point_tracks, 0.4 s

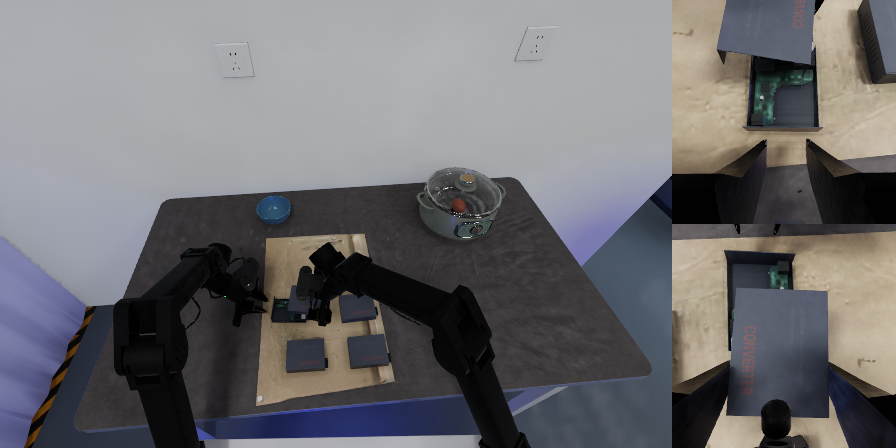R -60 208 869, -44 46 77, 9 -83 55, 74. L -200 224 872, 58 54 61, 0 75 -66, 31. Camera 837, -1 -67 -74
0: (333.0, 286.0, 0.777)
1: (311.7, 316.7, 0.844)
2: (316.1, 283.8, 0.895)
10: (229.1, 287.0, 0.799)
11: (261.8, 314.0, 0.855)
12: (264.6, 297.1, 0.889)

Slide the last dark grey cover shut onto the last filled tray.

0: (329.0, 288.4, 0.773)
1: (307.9, 312.9, 0.846)
2: (309.4, 294.0, 0.876)
10: (229.1, 287.0, 0.799)
11: (261.8, 313.9, 0.856)
12: (264.5, 297.2, 0.889)
